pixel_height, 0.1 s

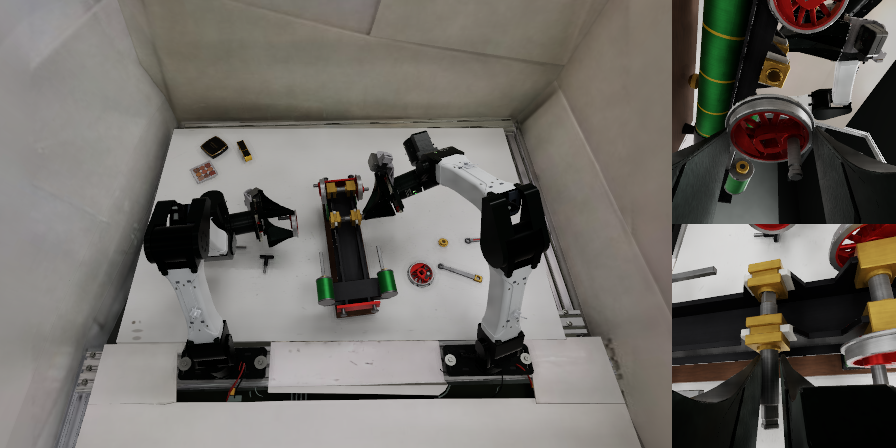R 76 814 516, -91 36 -21, -13 24 96, 15. L -121 831 496, 97 4 24, -4 -94 34, 66. Camera 953, 0 86 51, 100 0 0

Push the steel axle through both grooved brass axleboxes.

R369212139498501500517 L290223122500500500485
